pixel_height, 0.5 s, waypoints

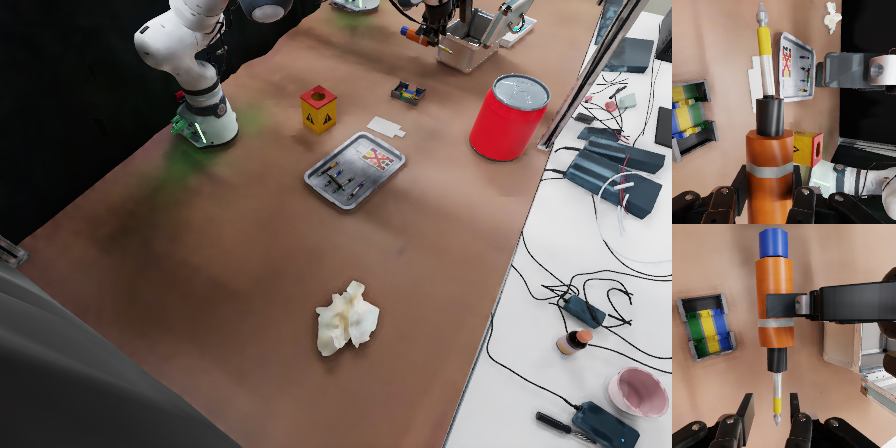R 334 629 1152, 30 89 34, 59 -46 67, 33. L 289 670 1231, -59 46 -66, -30 -89 -34, 37. Camera 868, 0 83 56, 100 0 0

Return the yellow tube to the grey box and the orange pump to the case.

R441037238500500500500 L420036198500500500463
